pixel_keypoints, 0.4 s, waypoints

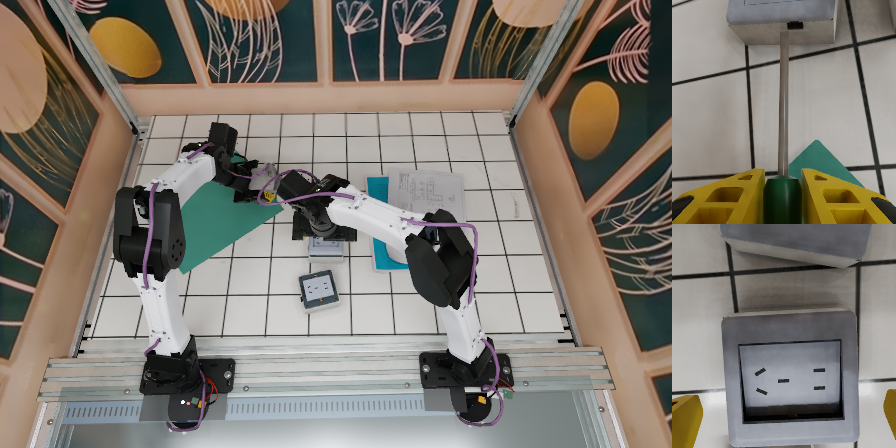R -25 21 962, 2 25 97, 100 2 -2, 92. L -169 -84 1034, 61 24 76, -9 97 -23, 18. Camera 933, 0 -49 -87

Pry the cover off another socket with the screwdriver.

R487496513466515511514516511 L398429500435457502436447498
